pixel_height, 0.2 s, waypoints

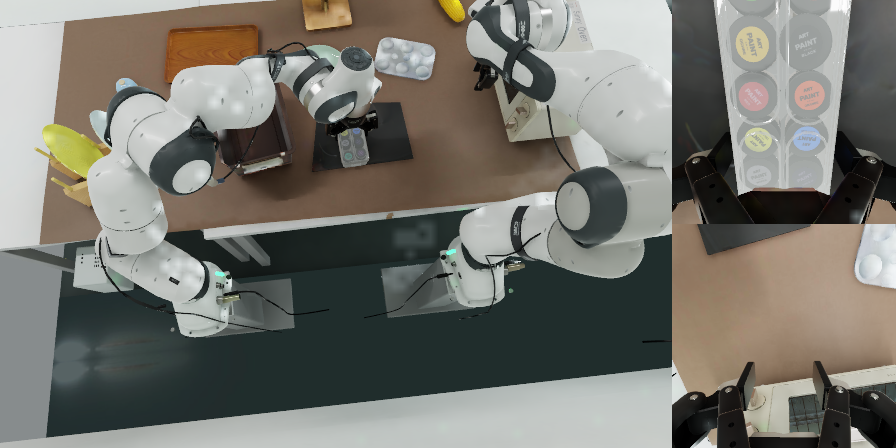R 365 885 660, 0 100 -1, 8 1 100, 57. L 32 1059 587, -1 100 0, 99 1 15, 87. Camera 1086, -1 96 28, 100 1 0

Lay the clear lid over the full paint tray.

R479078201500500500501 L351136030500500499501
